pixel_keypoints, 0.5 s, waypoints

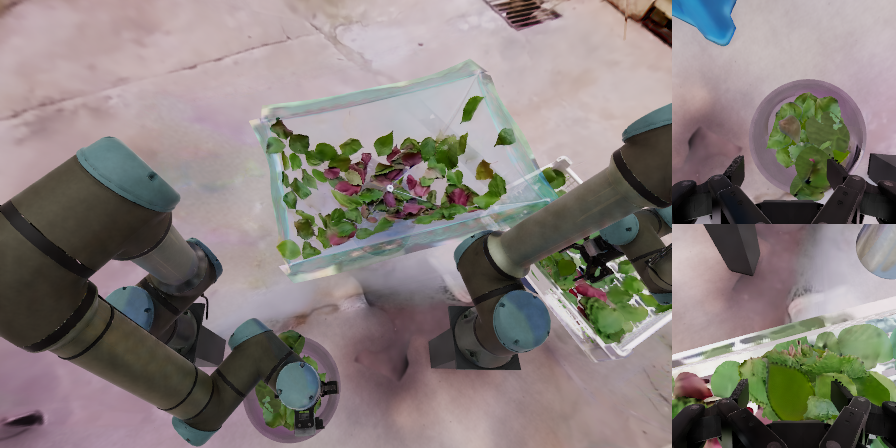R 717 129 1113, -26 49 83, -25 -87 43, 87. L -69 417 899, -1 45 89, -100 6 -4, 85. Camera 1363, 2 -45 -89

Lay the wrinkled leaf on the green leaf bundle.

R779432455771487463739445468 L470745500
